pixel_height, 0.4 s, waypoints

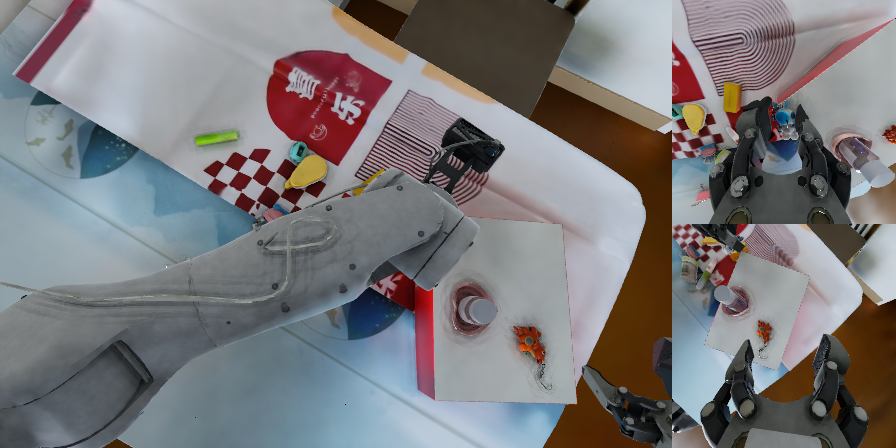R 342 532 -43, -22 68 70, 96 0 30, 87. L 155 611 155, 34 90 29, 77 -8 -63, 28. Camera 754, 0 97 22, 100 0 0

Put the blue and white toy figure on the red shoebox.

R622359222500500500501 L465230150500511500494
